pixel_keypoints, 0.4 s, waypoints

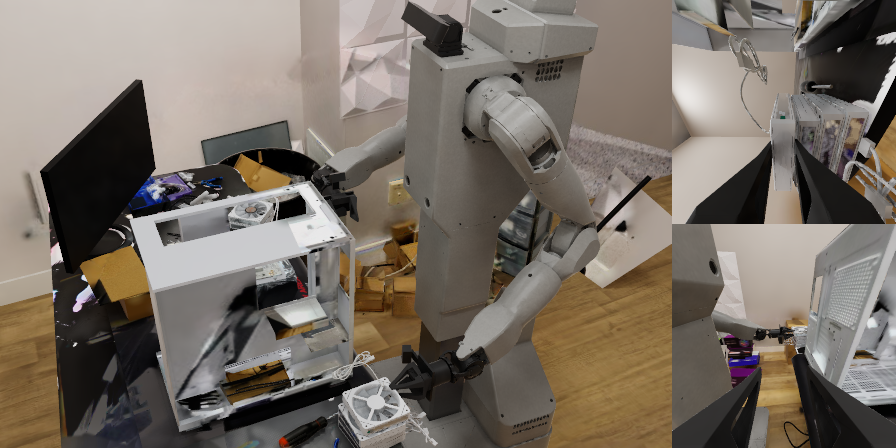R 32 -14 2013, 34 53 -78, -94 19 -28, 54. L 138 396 1698, -90 24 -35, 0 82 57, 25. Camera 1378, 0 -83 -56

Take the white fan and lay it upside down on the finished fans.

R497461500524489501498496499 L601724499558760502559735497
